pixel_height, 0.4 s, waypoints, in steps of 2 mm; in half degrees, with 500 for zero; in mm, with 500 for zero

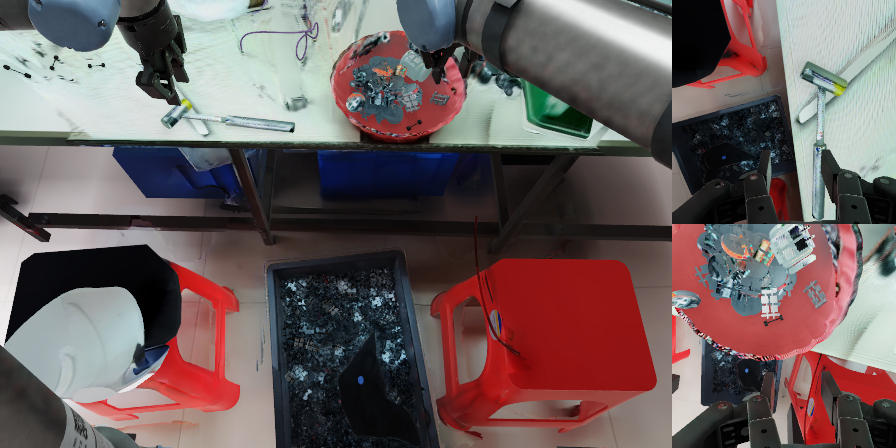R 173 580 532, 0 100 0, 97 0 25, 39. L -267 603 524, 0 100 0, 14 0 99, 42. Camera 1463, -1 91 42, 100 1 0

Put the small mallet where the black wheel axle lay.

done
